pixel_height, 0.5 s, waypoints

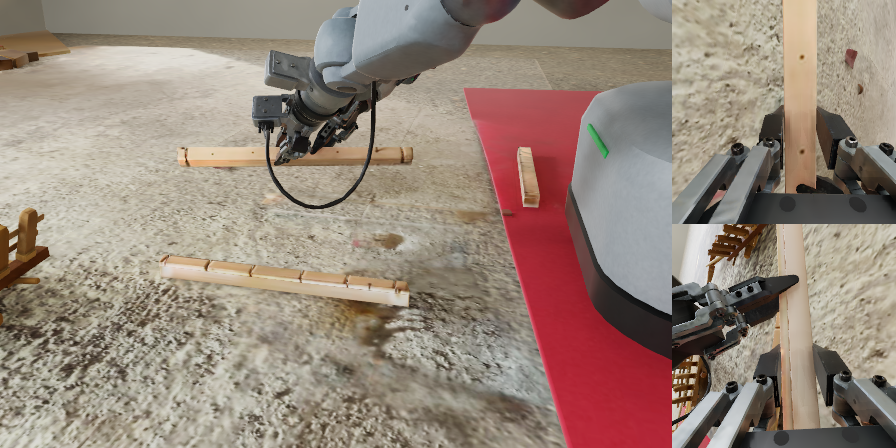R -34 274 998, -56 58 -59, -2 71 71, 26. L -96 276 988, -39 65 65, -1 -71 70, 24. Camera 420, 0 37 93, 100 0 0

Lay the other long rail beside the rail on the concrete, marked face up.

R315153146500501500528 L279156144500500500476
